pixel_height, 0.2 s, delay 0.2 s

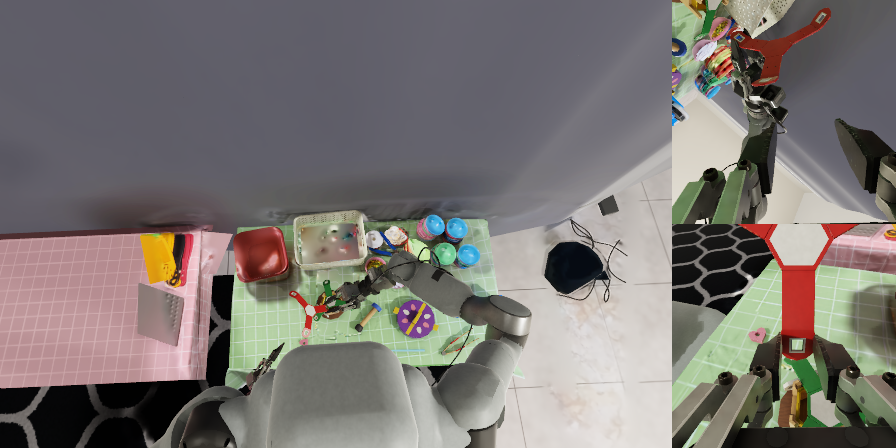R -48 1347 220, -80 51 -32, -35 4 94, 26. L -154 1230 81, 55 0 83, -64 -64 42, 44. Camera 1486, -1 93 36, 100 1 0

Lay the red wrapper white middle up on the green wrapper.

R333300119516484476474 L287353254499500500501
